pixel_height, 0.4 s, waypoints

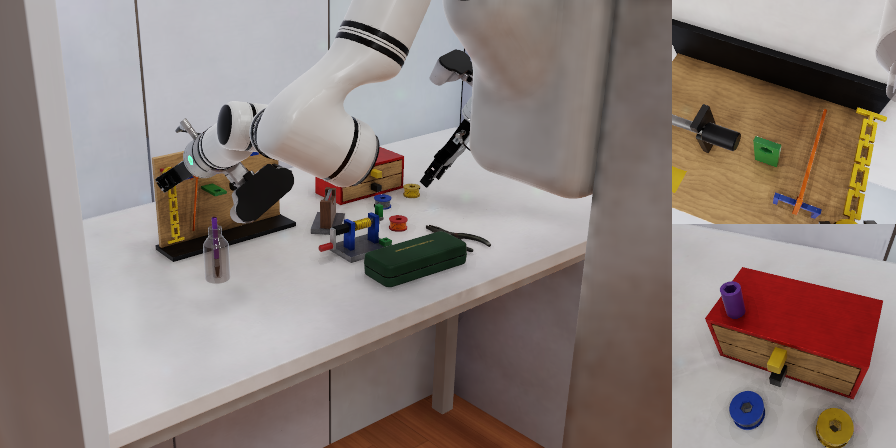R 180 529 1495, -45 85 28, 52 0 86, 43. L -246 437 1231, -45 45 77, -71 34 -61, 25. Camera 578, 0 39 92, 100 0 0

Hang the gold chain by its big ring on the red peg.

R434175049500500500499 L174176141500500500512
